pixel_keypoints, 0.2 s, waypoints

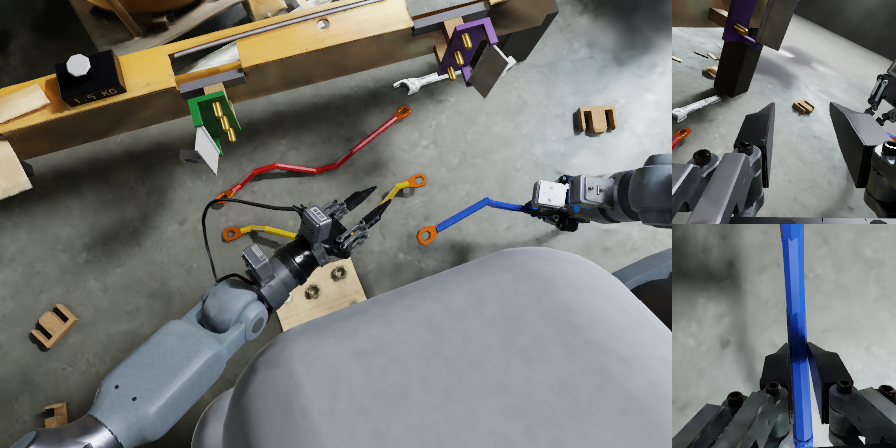R 350 -28 1093, -33 5 94, 10 -99 9, 13. L 69 -43 982, 77 -60 21, 61 61 -50, 35. Camera 1206, 0 -17 -98

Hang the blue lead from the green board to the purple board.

R734456489684480486684464487 L501525509566471510545446510
